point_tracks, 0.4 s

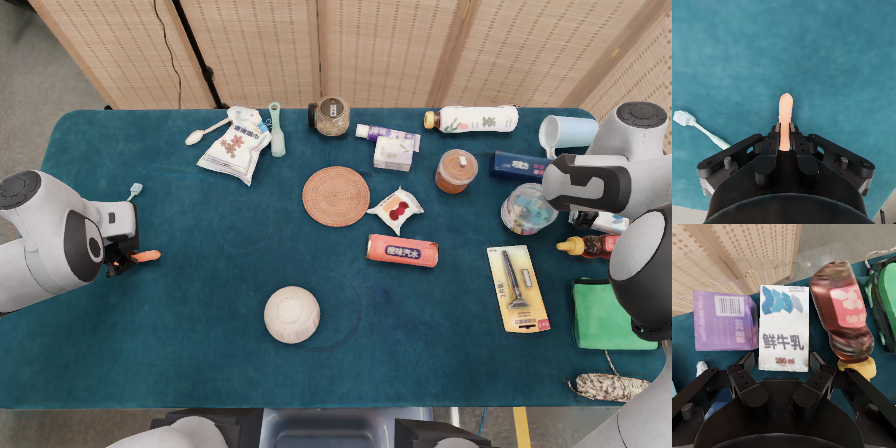R 570 -38 919, 24 43 87, -29 89 -35, 85. L -447 70 851, -1 36 93, 25 90 -35, 12. Camera 861, 0 -36 -93
0: (597.2, 180.9, 0.814)
1: (581.3, 188.4, 0.937)
2: (578.0, 227.7, 0.900)
10: (98.7, 238.2, 0.739)
11: (130.0, 263.5, 0.845)
12: (129.1, 249.6, 0.857)

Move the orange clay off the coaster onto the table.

0: (597.3, 181.0, 0.814)
1: (581.2, 188.5, 0.937)
2: (578.0, 227.7, 0.900)
10: (104.5, 239.3, 0.750)
11: (135.2, 261.6, 0.858)
12: (134.5, 253.2, 0.865)
